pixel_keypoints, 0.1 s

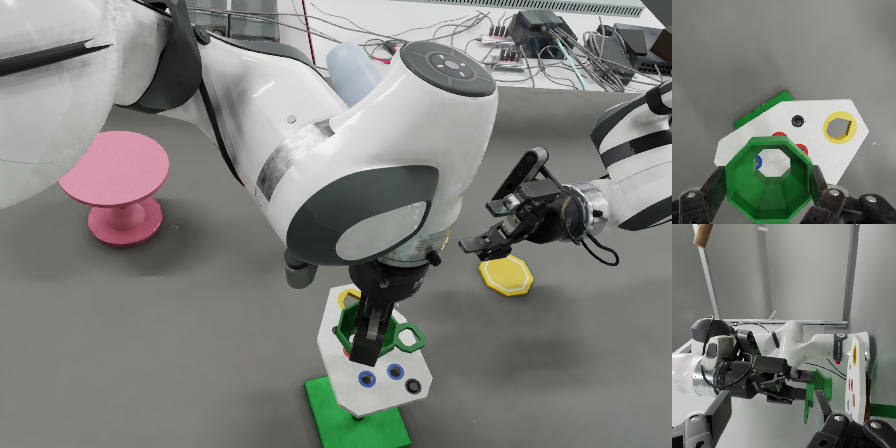R 191 7 733, -85 13 -51, -31 66 68, 68. L 37 120 632, -11 64 76, 21 -73 65, 68. Camera 787, 14 -64 -75

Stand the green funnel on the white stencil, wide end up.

R701492500660473498626541502 L543578539525637512518689554
